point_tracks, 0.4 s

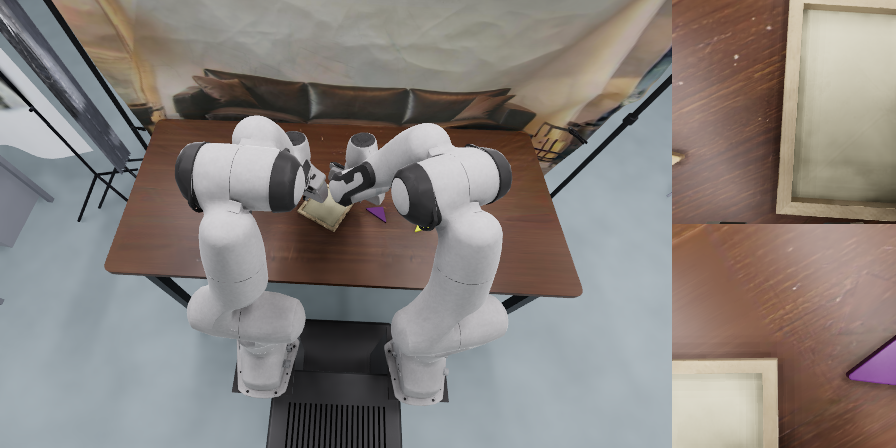R 65 -98 1239, -4 49 87, 86 46 -22, 29. L -123 -101 1229, -2 49 87, 89 41 -21, 29. Camera 1125, 2 -48 -88
0: (357.8, 175.0, 1.134)
1: (348.5, 192.8, 1.244)
2: (360.7, 199.0, 1.233)
10: (297.8, 173.7, 1.125)
11: (306.6, 197.7, 1.224)
12: (294.5, 192.1, 1.235)

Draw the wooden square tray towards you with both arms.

0: (355.1, 177.6, 1.161)
1: (346.9, 194.5, 1.272)
2: (358.8, 200.6, 1.261)
10: (299.9, 177.3, 1.153)
11: (307.9, 200.4, 1.253)
12: (296.4, 194.3, 1.264)
